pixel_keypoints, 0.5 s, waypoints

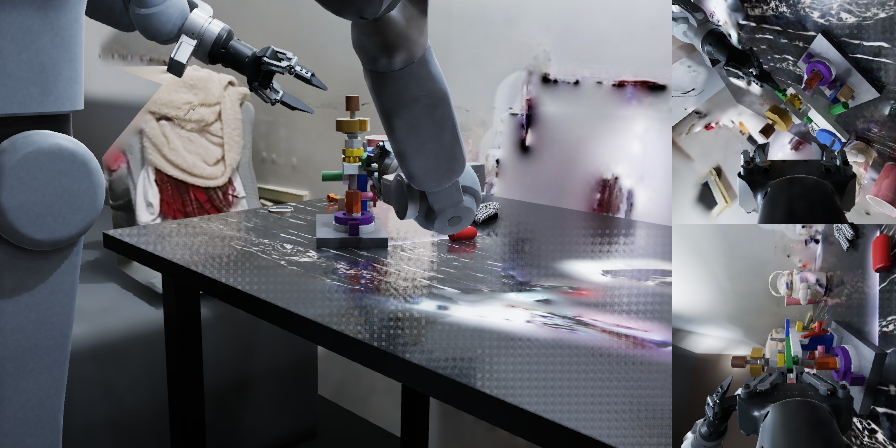R 53 -98 1199, -27 -19 94, 3 98 20, 11. L -35 -212 1265, 87 47 12, -35 45 82, 66. Camera 304, 0 -98 -22

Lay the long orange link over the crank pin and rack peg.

R558422500533387498533430501 L418262501471338502488291499
